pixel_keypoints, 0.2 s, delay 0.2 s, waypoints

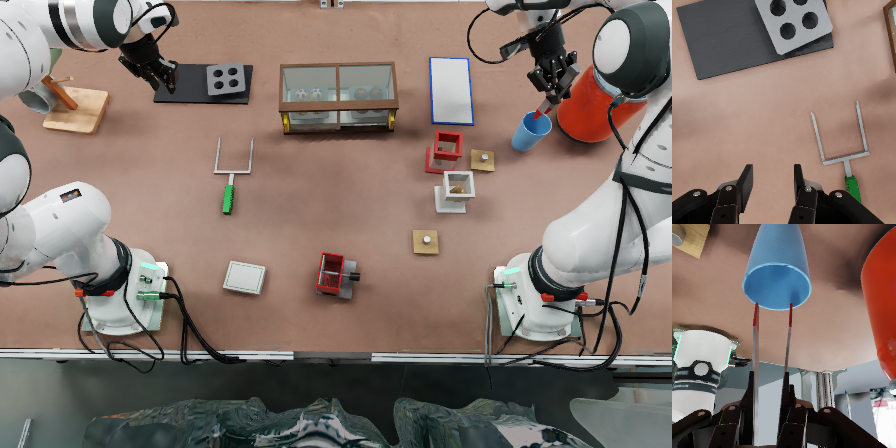R 556 -315 976, 41 88 26, 86 -46 21, 33. L -428 -340 981, 0 35 93, 97 24 -10, 41. Camera 1034, -1 -36 -93

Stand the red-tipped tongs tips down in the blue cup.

R710238502715316503729305501 L307241500339300500319293500
